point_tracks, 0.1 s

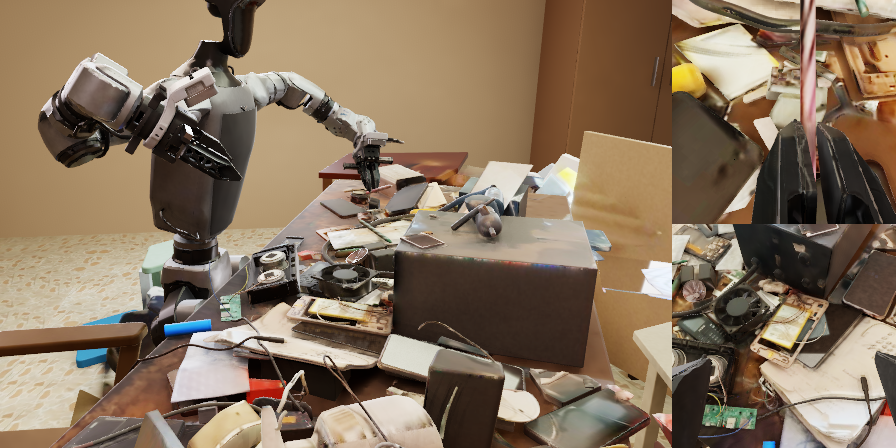R -137 -75 793, 78 45 42, 27 36 -89, 80. L 81 -79 1378, 12 83 -55, -97 -3 -25, 7. Camera 443, 0 -95 -33
0: (142.5, 115.8, 0.742)
1: (224.0, 155.3, 0.838)
2: (233.5, 176.9, 0.749)
10: (364.8, 147.2, 1.444)
11: (366.8, 188.0, 1.375)
12: (378.4, 188.6, 1.382)

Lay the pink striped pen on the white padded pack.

0: (142.6, 115.7, 0.742)
1: (224.1, 155.2, 0.838)
2: (233.6, 176.7, 0.749)
10: (369.5, 148.9, 1.412)
11: (375.3, 189.2, 1.339)
12: (384.1, 189.2, 1.344)
